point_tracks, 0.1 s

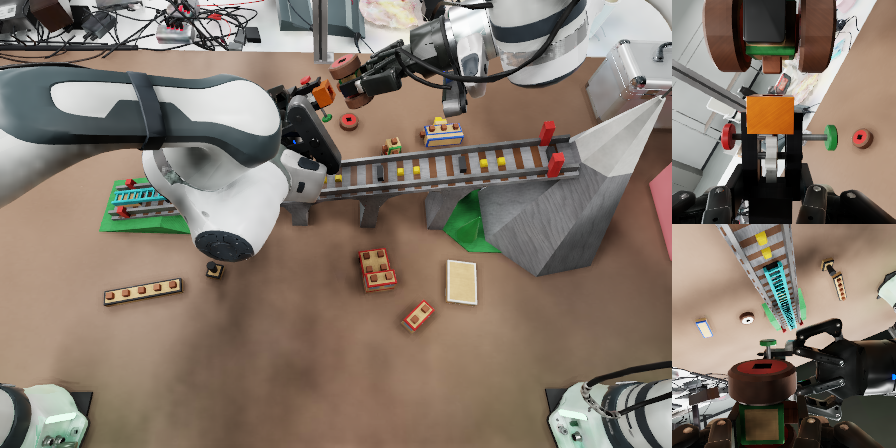R 25 -235 662, -87 21 45, -20 69 -70, 43. L -68 -215 716, 18 -70 69, 47 68 56, 47. Camera 847, 3 -45 -89
0: (420.7, 53.9, 0.608)
1: (354.2, 74.7, 0.684)
2: (347.6, 91.3, 0.640)
10: (279.3, 141.3, 0.632)
11: (307.8, 119.8, 0.734)
12: (288.2, 88.2, 0.697)

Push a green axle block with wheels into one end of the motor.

0: (416.9, 55.2, 0.613)
1: (348.6, 81.1, 0.673)
2: (346.4, 87.0, 0.657)
10: (279.3, 141.3, 0.632)
11: (302.1, 110.6, 0.723)
12: (294.3, 98.1, 0.708)
